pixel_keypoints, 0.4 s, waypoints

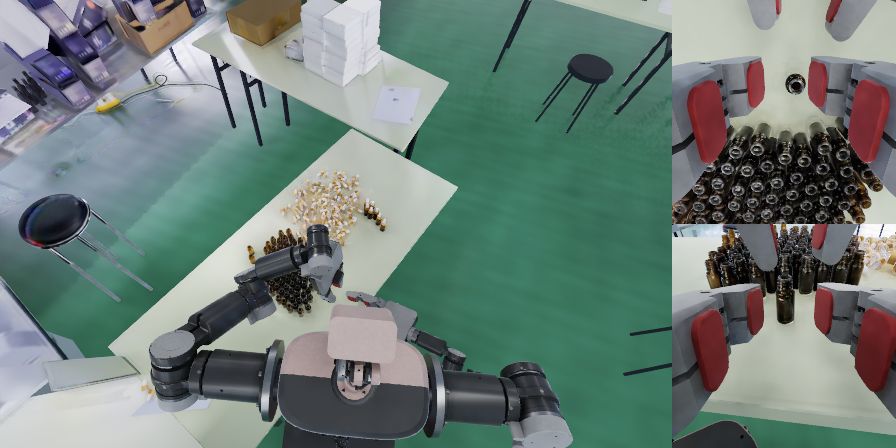R 30 289 1275, -81 -27 52, 54 -70 47, 49. L -6 248 1270, 10 54 84, -44 78 -45, 43. Camera 1300, 1 -51 -86

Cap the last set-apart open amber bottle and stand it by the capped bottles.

R528635518497624520506606516 L484545538498576532500548534
